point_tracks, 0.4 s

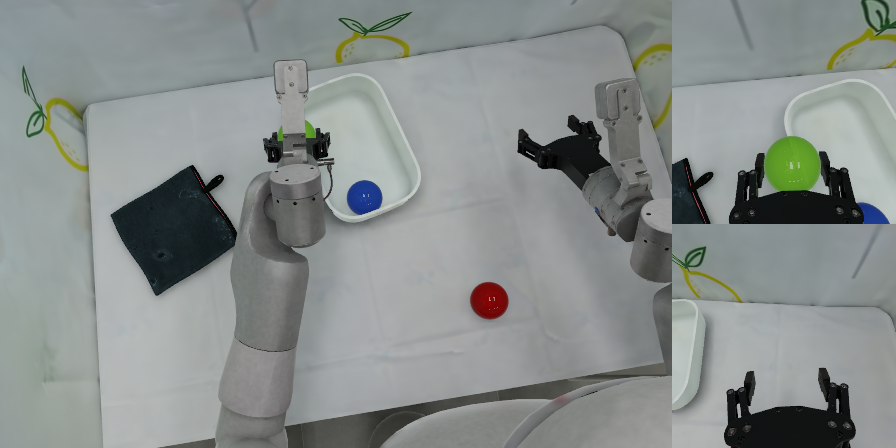R 313 -134 860, -23 -61 76, 96 -27 7, 71. L -61 -133 917, -7 -44 89, 99 -10 3, 60. Camera 970, -1 -25 -97
0: (596.2, 177.3, 0.769)
1: (521.0, 140.1, 0.857)
2: (579.0, 123.9, 0.863)
10: (298.0, 165.8, 0.809)
11: (322.4, 136.0, 0.918)
12: (271.4, 140.9, 0.915)

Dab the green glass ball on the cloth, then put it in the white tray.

10: (346.9, 134.1, 0.826)
11: (353.9, 110.3, 0.934)
12: (329.5, 112.3, 0.934)
